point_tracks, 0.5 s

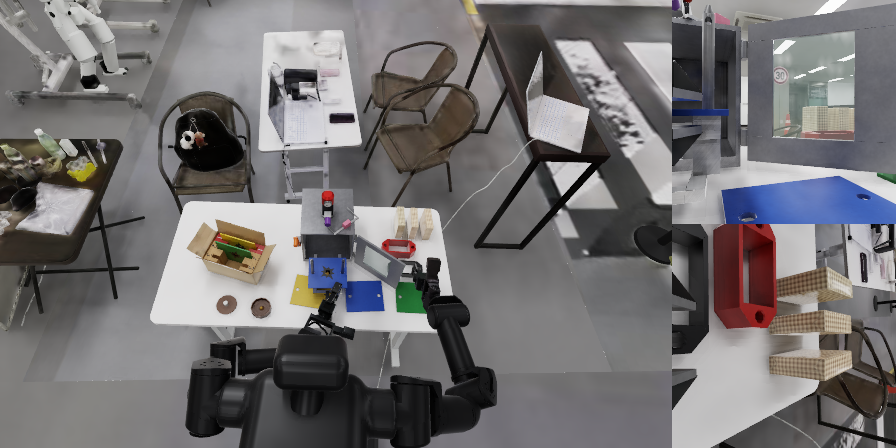R 346 181 1467, 3 -39 92, 100 6 -1, 44. L 6 244 1391, 39 -76 52, -3 56 83, 19. Camera 1380, 2 -55 -83
0: (427.6, 285.1, 1.357)
1: (413.8, 268.4, 1.468)
2: (429.7, 269.4, 1.467)
10: (324.9, 315.8, 1.328)
11: (337.4, 289.9, 1.407)
12: (337.7, 285.6, 1.375)

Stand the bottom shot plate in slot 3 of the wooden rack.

0: (427.8, 285.1, 1.357)
1: (413.9, 268.4, 1.468)
2: (430.0, 269.5, 1.467)
10: (325.3, 314.0, 1.322)
11: (337.7, 287.0, 1.393)
12: (337.8, 284.8, 1.377)
